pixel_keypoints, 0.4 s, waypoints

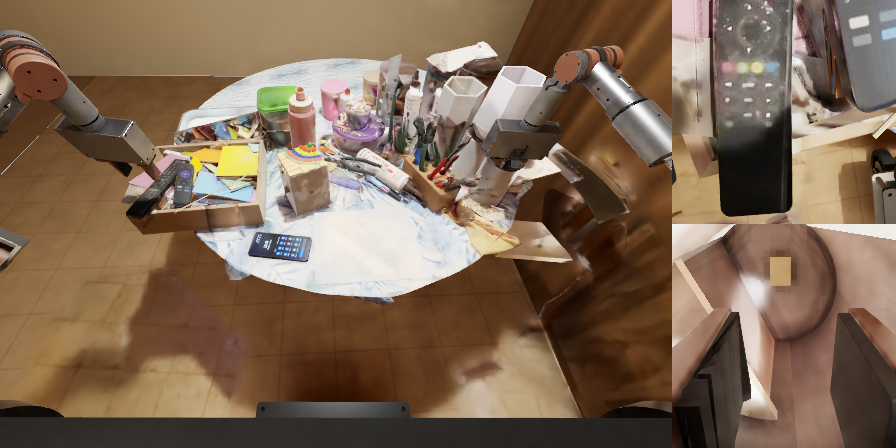R 452 -152 804, -1 53 84, -100 -7 3, 24. L -461 -124 684, 2 46 89, 99 14 -9, 64. Base. Head 0 54. Camera 662, 1 -61 -80

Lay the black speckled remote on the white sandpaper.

R696344445677402452663400452 L271382544320438536291431535 B500500500 E500499
